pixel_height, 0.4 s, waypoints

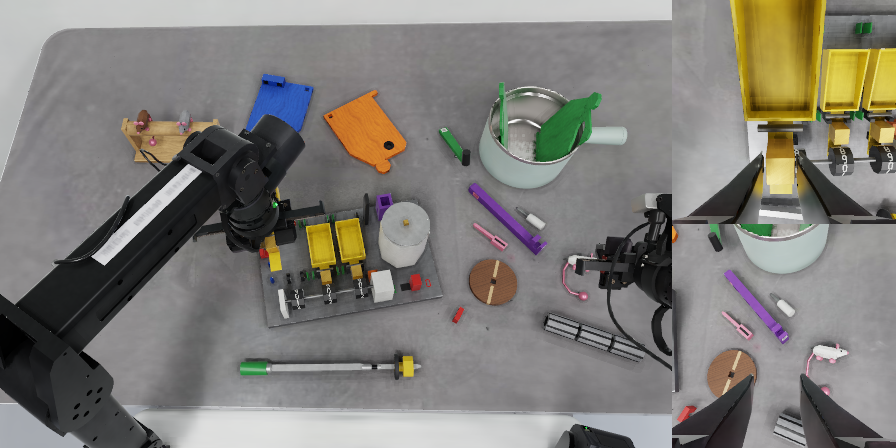R 333 651 252, -9 80 60, 99 12 -1, 26. L -116 710 296, 4 100 7, 99 -5 16, 16. Camera 866, -3 91 41, 100 3 0

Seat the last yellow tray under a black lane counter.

R612252216500500500501 L288256097504499498484
